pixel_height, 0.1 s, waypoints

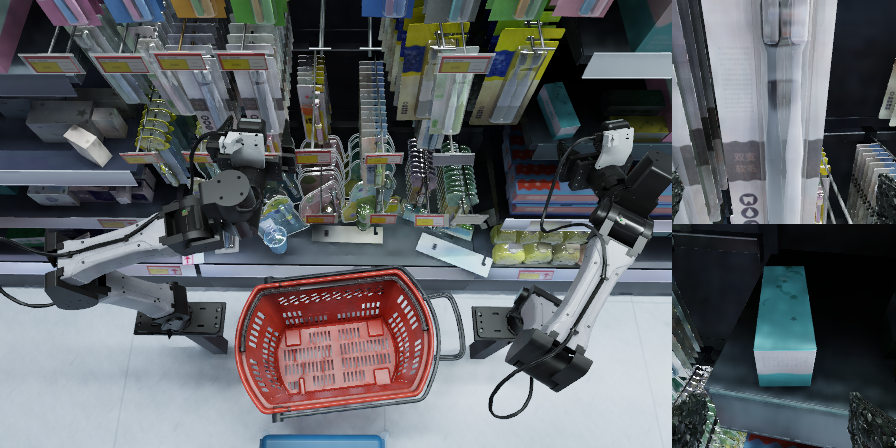R 452 849 523, -15 35 92, 99 1 15, 71. L -148 715 488, 8 1 100, 100 3 -8, 94. Camera 1607, -2 92 39, 100 2 0

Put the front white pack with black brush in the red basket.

R579146757500500500499 L260105891500496499500
